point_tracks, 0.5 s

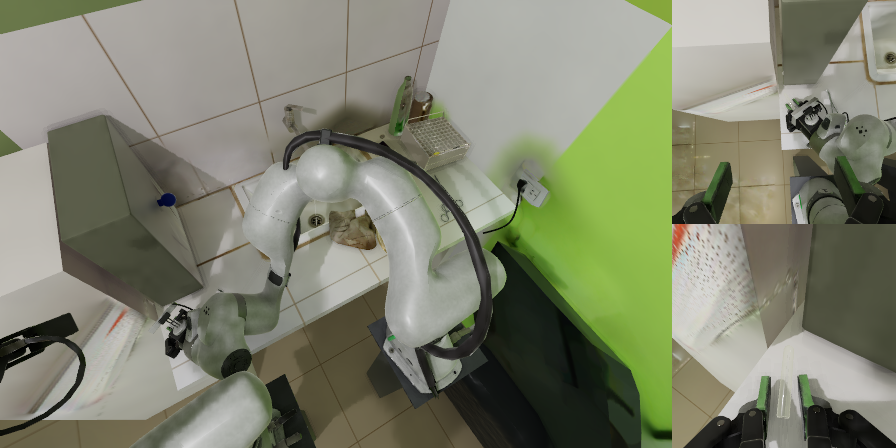R -450 284 922, -72 -2 70, 46 -76 45, 28. L -418 161 456, -24 6 97, 88 -41 24, 91. Camera 961, 0 -51 -86
0: (193.3, 336.5, 0.838)
1: (169.7, 333.1, 0.911)
2: (181.4, 317.7, 0.933)
10: (-40.0, 373.0, 0.340)
11: (77.8, 321.1, 0.469)
12: (-10.2, 360.7, 0.442)

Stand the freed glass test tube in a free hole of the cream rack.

0: (194.6, 337.8, 0.846)
1: (170.4, 334.3, 0.917)
2: (181.9, 319.0, 0.939)
10: (-40.0, 372.9, 0.340)
11: (77.9, 321.1, 0.469)
12: (-10.2, 360.7, 0.442)
